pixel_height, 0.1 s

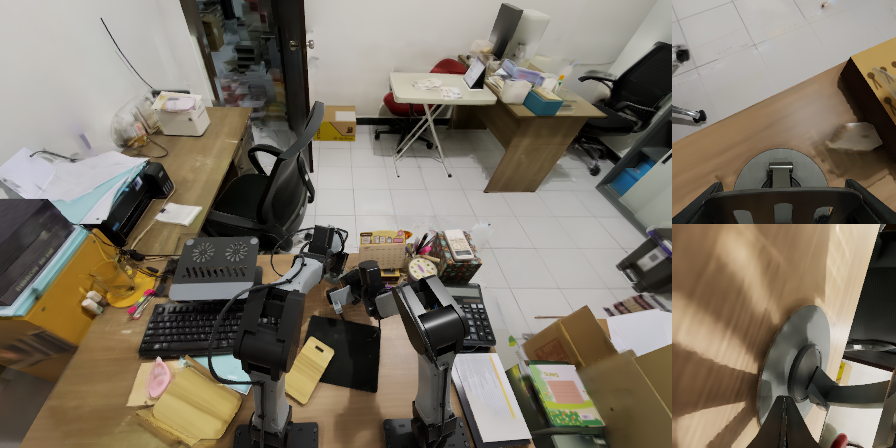R 34 830 497, -52 58 63, -34 -81 47, 0. L 10 749 538, 29 73 62, 91 -1 -41, 58. Camera 849, 1 74 68, 100 -1 0

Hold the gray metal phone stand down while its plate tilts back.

R342281013500500500500 L335257100500500500459
